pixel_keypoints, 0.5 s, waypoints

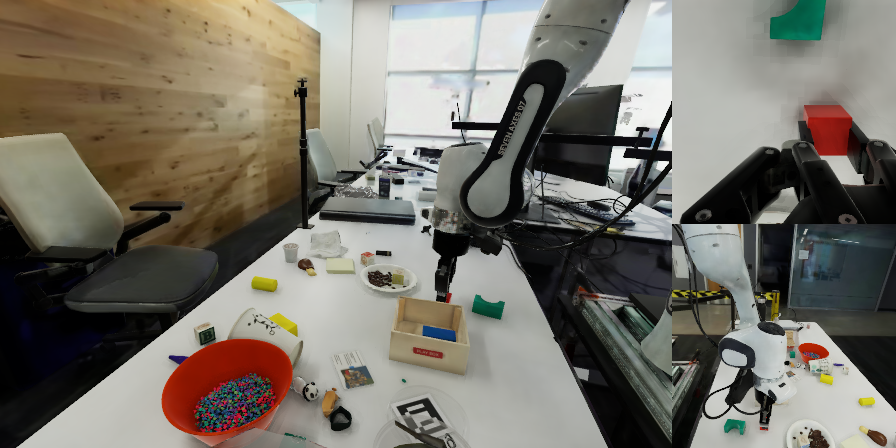R 249 167 757, -1 95 33, -47 28 -84, 30. Camera 430, 1 -94 -33

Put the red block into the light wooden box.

R616522482611592467609597499
